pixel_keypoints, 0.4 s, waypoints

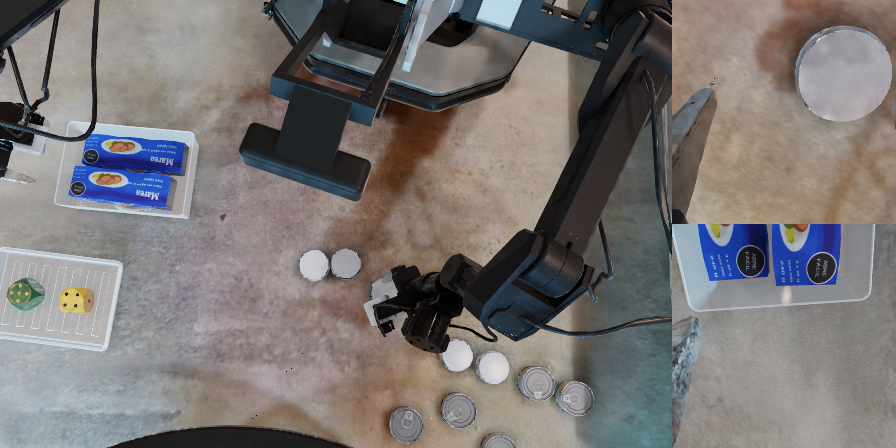R -525 -127 975, 30 20 93, -16 97 -16, 93. L 118 150 1059, -31 29 91, -37 -91 16, 90. Camera 1144, 0 -17 -99

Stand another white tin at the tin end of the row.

R144354500209345500194440500 L578583507539560506562644506
